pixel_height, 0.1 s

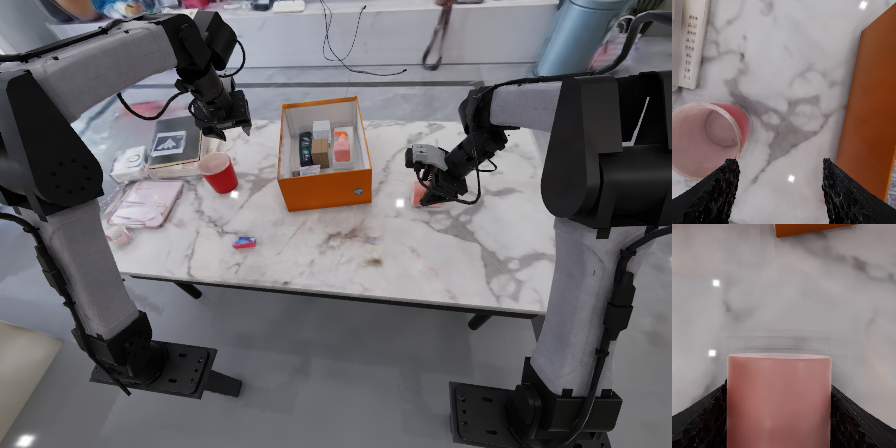R 160 516 439, -49 87 5, 12 1 99, 52. L -263 398 548, -7 94 35, 98 -1 21, 54. Camera 552, -7 81 58, 100 8 0

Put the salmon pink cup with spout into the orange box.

R423170093503517500459 L235133154500500500501
